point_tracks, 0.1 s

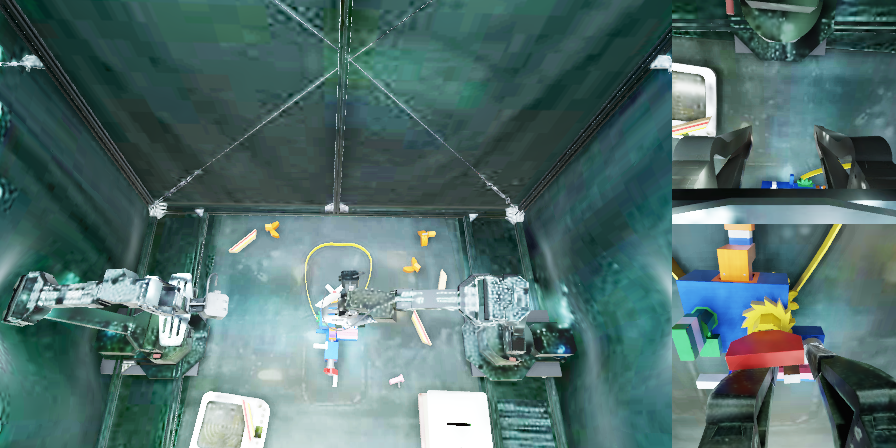R 35 275 1145, -2 44 90, 100 -1 3, 18. L -334 216 951, 7 43 90, -1 -90 43, 51. Camera 1231, 2 -44 -90
0: (350.9, 312.9, 1.037)
1: (341.8, 323.6, 1.145)
2: (355.4, 323.3, 1.146)
10: (168.0, 304.7, 0.843)
11: (192.7, 302.8, 0.967)
12: (188.3, 333.9, 0.936)

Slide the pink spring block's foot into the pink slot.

0: (351.3, 310.8, 1.016)
1: (342.0, 322.0, 1.124)
2: (355.7, 321.6, 1.125)
10: (167.9, 304.7, 0.843)
11: (192.7, 302.7, 0.967)
12: (188.3, 334.1, 0.935)
